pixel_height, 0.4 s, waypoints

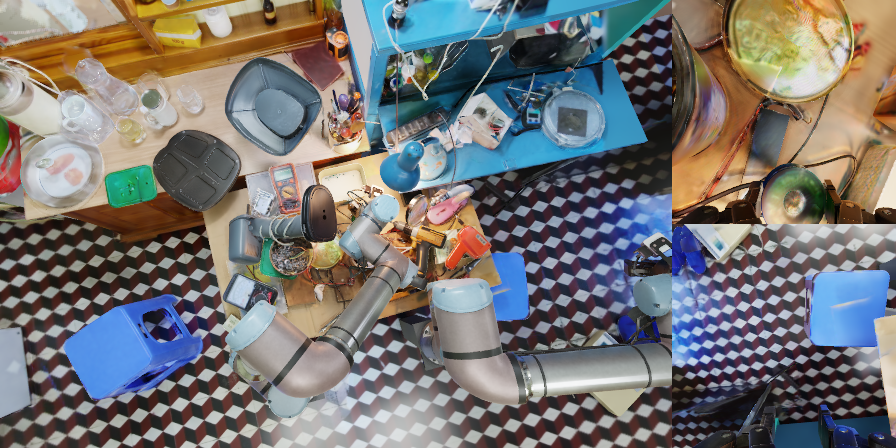R 776 994 71, 11 97 24, -99 12 -5, 37. L 80 1316 247, -18 98 8, -65 -18 74, 51. Camera 1395, 0 98 17, 100 0 0

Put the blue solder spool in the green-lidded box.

R637263400500500500501 L353204118503577532460
